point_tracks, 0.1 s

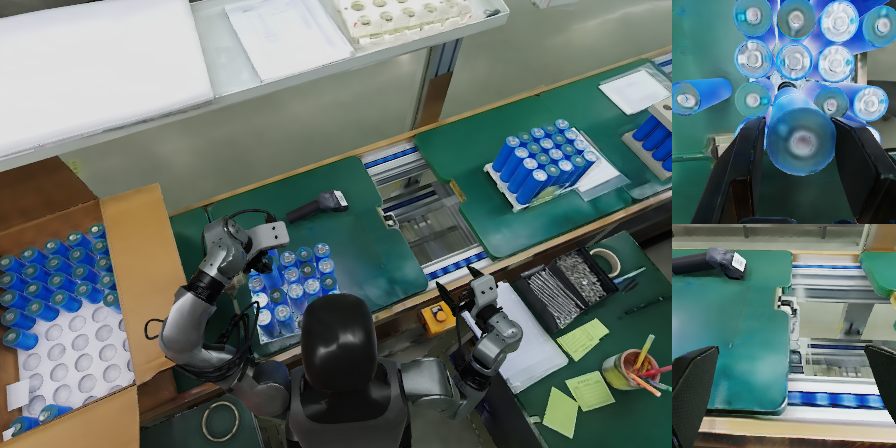R 279 125 956, -43 -62 66, 90 -38 23, 82. L -149 82 880, 33 37 87, 29 84 -47, 37. Camera 1059, -1 -48 -88
0: (489.6, 316.5, 0.877)
1: (436.7, 286.3, 0.944)
2: (472.6, 268.6, 0.968)
10: (237.1, 243.6, 0.776)
11: (269.8, 273.8, 0.866)
12: (264.2, 250.4, 0.893)

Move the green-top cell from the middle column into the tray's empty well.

10: (239.7, 248.3, 0.798)
11: (269.4, 276.6, 0.890)
12: (269.0, 259.1, 0.910)
